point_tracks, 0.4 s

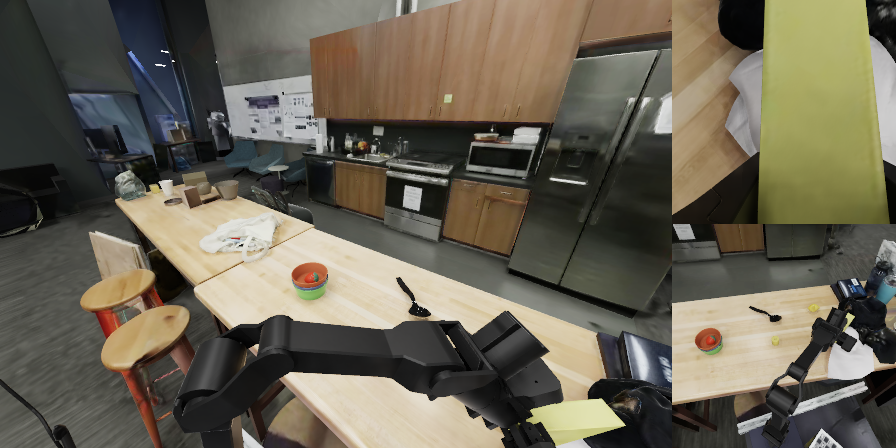R 293 305 378, 74 61 29, 0 43 -90, 31. Camera 566, -4 -90 -43
0: (483.4, 392.2, 0.343)
1: (517.0, 406.0, 0.401)
2: (540.6, 445.3, 0.355)

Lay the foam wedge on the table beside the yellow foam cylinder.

0: (443.5, 332.6, 0.426)
1: (451.9, 357.3, 0.501)
2: (464.7, 380.7, 0.460)
